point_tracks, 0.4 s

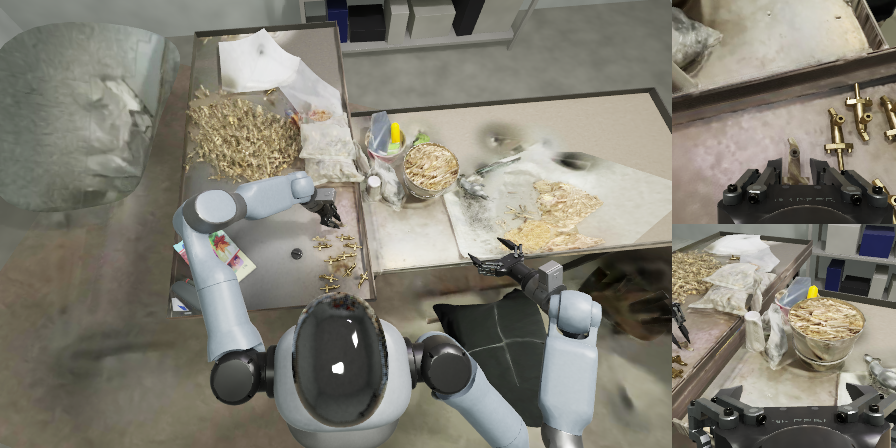R 436 65 1001, -36 -46 81, 89 -43 15, 103. L 11 0 1289, 43 39 82, -15 92 -36, 29. Camera 1219, -1 -37 -93
0: (514.2, 268.5, 0.904)
1: (465.1, 254.9, 0.992)
2: (499.1, 236.6, 1.011)
10: (324.6, 210.9, 1.191)
11: (337.9, 230.0, 1.280)
12: (339.8, 218.3, 1.298)

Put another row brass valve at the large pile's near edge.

10: (325.5, 211.3, 1.198)
11: (339.2, 226.8, 1.292)
12: (340.0, 222.0, 1.299)
